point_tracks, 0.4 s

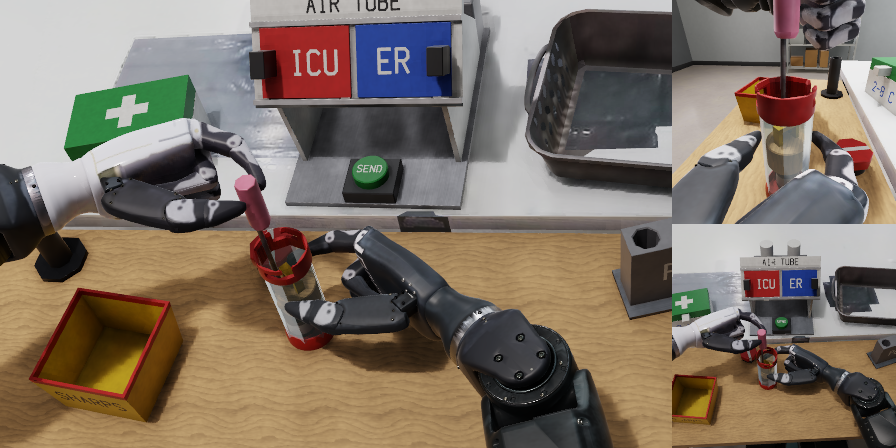R -36 51 813, -95 18 25, 2 -77 64, 41, tips 8 88 167, 8 148 177, -5 102 119, -25 104 120, -43 106 119. L -63 -21 730, 88 40 -24, 47 -74 48, 15, tips -17 91 164, -18 134 174, -2 100 118, 18 103 120, 36 106 119. Camera 693, -22 -61 -76
0: (433.7, 260.7, 0.783)
1: (291.4, 315.5, 0.793)
2: (295.0, 256.0, 0.833)
3: (0.008, 0.088, 0.167)
4: (0.008, 0.148, 0.177)
5: (-0.005, 0.102, 0.119)
6: (-0.025, 0.104, 0.120)
7: (-0.043, 0.106, 0.119)
10: (119.8, 135.7, 0.760)
11: (264.2, 179.6, 0.739)
12: (240.6, 213.4, 0.722)
13: (-0.017, 0.091, 0.164)
14: (-0.018, 0.134, 0.174)
15: (-0.002, 0.100, 0.118)
16: (0.018, 0.103, 0.120)
17: (0.036, 0.106, 0.119)

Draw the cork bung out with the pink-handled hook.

0: (434.4, 260.3, 0.783)
1: (293.2, 293.7, 0.807)
2: (294.5, 274.3, 0.820)
10: (125.3, 130.2, 0.756)
11: (265.2, 181.6, 0.731)
12: (251.5, 201.4, 0.722)
